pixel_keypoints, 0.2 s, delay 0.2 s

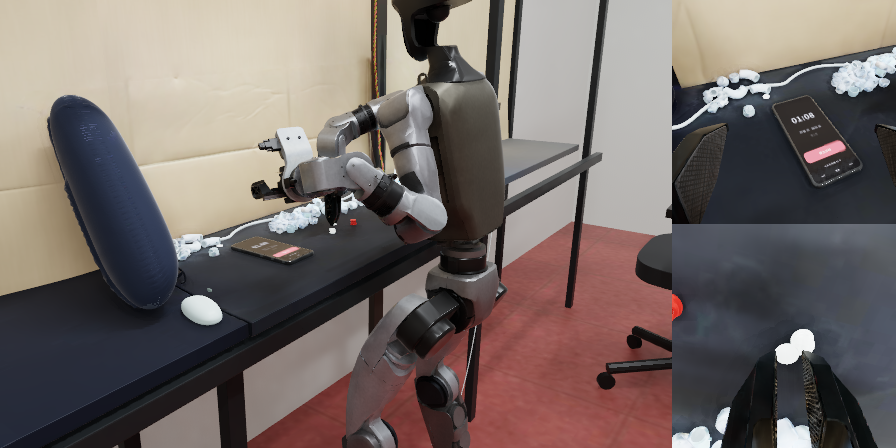R -6 -9 1331, 2 96 30, -38 28 -88, 12. L -101 -67 1035, -46 4 89, 87 -17 46, 82. Camera 404, -1 -96 -29

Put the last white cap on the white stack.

R494418494498495492494499496 L471431500
